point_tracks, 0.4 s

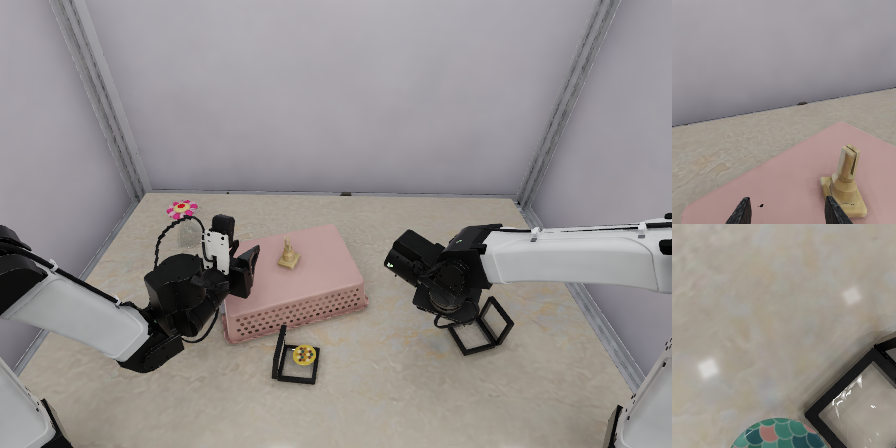R 208 151 707, 24 32 92, 90 29 -34, 43. L -173 47 708, 32 -55 77, 95 22 -23, 42. Camera 650, 2 -77 -64
0: (447.3, 293.9, 0.597)
1: (429.0, 297.4, 0.717)
2: (461.7, 309.2, 0.696)
10: (209.0, 291.7, 0.615)
11: (260.2, 252.3, 0.701)
12: (231.2, 244.7, 0.716)

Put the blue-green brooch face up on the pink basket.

0: (416.2, 270.3, 0.608)
1: (396.9, 279.6, 0.726)
2: (423.5, 283.0, 0.719)
10: (209.1, 291.8, 0.616)
11: (260.2, 252.4, 0.701)
12: (231.2, 244.7, 0.716)
